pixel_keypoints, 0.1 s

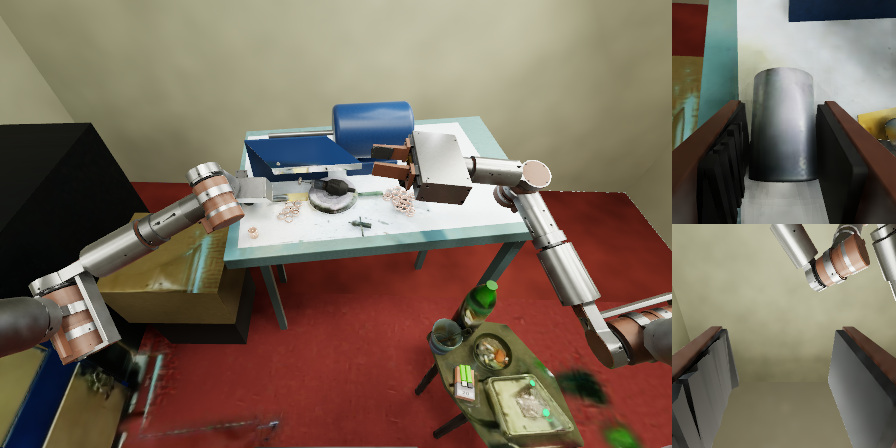R 78 -113 571, -100 -9 -4, -4 76 -64, 40. L -221 -68 806, -2 4 100, 100 -2 2, 27. Base. Head 0 49. Camera 589, 0 -65 -76

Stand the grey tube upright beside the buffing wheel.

R609415500543391497544420503 L396449475414460478407460479 B500500500 E500499
